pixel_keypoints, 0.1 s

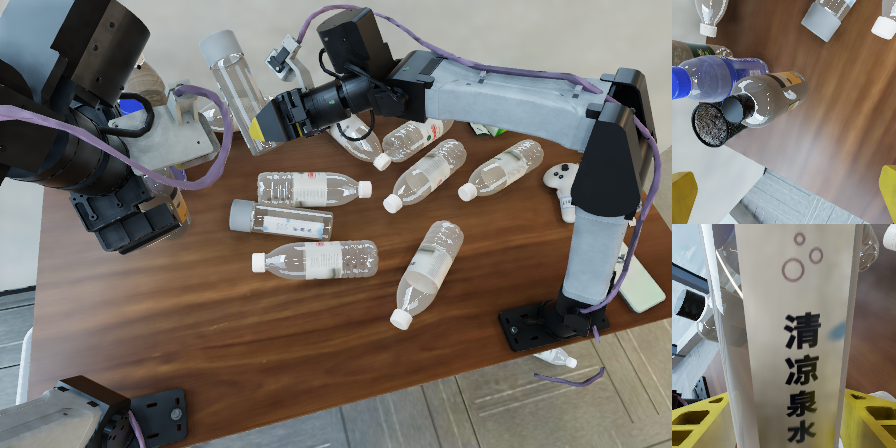R -110 -144 616, -91 27 31, 23 -31 92, 49. L -215 -49 427, -13 3 99, 46 89 3, 93. Camera 671, 12 -46 -88

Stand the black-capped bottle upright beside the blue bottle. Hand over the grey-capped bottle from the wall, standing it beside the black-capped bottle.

R492340529419386533422378467 L228400472348492472280362491
